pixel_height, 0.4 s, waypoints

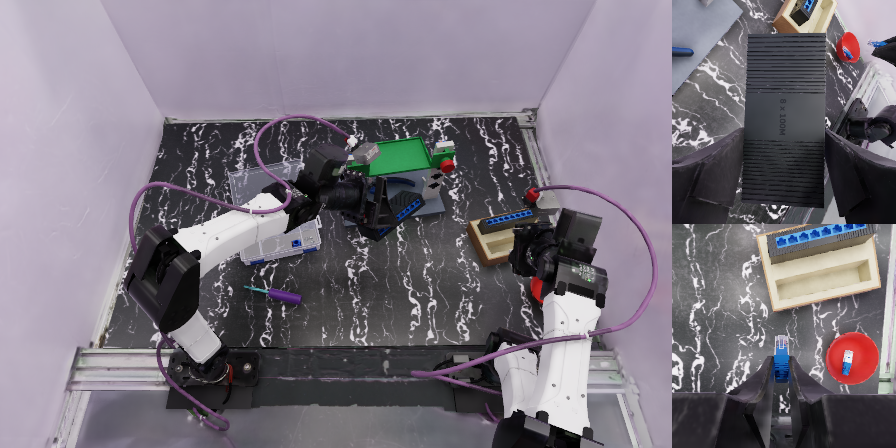R 358 775 380, -1 72 69, 100 -2 3, 12. L 82 743 463, 82 50 28, 55 -57 -61, 67. Camera 939, -2 86 51, 100 2 0

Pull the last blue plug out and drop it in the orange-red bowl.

R544275106492522502488 L383215196500500500483
